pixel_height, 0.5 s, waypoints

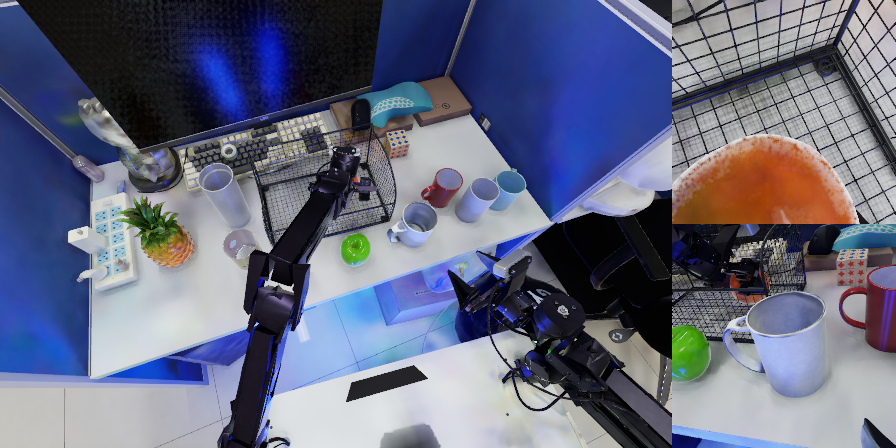R 283 646 233, -56 22 80, 83 18 53, 88. L 30 732 497, 14 76 64, 99 -7 -13, 70. Camera 773, 0 89 46, 100 0 0

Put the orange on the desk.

R467265127 L312193174500487500460
